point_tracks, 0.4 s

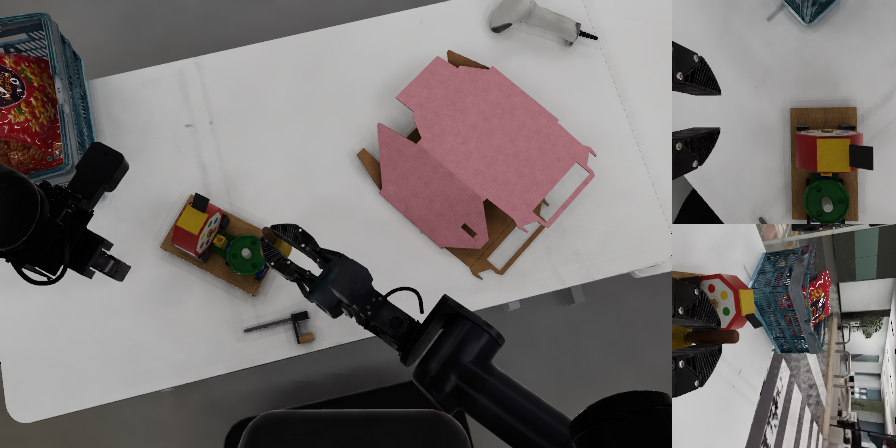R -97 25 1044, -76 -52 40, 62 -76 20, 13. L -339 59 991, 2 25 97, 88 45 -13, 29. Camera 1170, 0 -25 -97
0: (331.6, 282.2, 0.996)
1: (267.2, 247.7, 1.041)
2: (280.7, 231.8, 1.047)
10: (76.6, 246.1, 0.875)
11: (122.2, 271.3, 0.988)
12: (94.5, 256.0, 0.994)

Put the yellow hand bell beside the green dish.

0: (300.5, 291.0, 1.019)
1: (238.6, 251.0, 1.051)
2: (246.8, 241.3, 1.055)
10: (76.7, 246.2, 0.875)
11: (122.4, 271.5, 0.988)
12: (94.4, 255.9, 0.994)
